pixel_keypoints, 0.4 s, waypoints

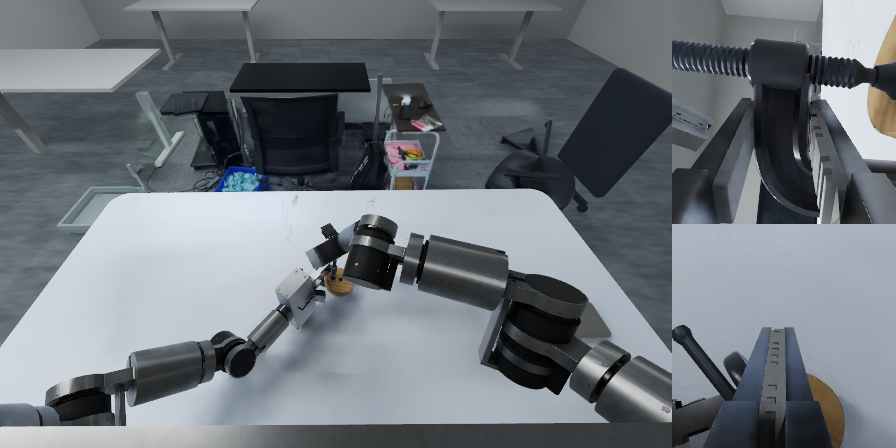R -24 67 739, -32 21 92, 82 -42 38, 0. L -26 116 758, 60 -59 55, 5 71 71, 19. Base. Camera 735, 0 -68 -73

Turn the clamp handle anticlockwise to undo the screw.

R504533488485545488491539489 L461614497491568489491561507 B499501500
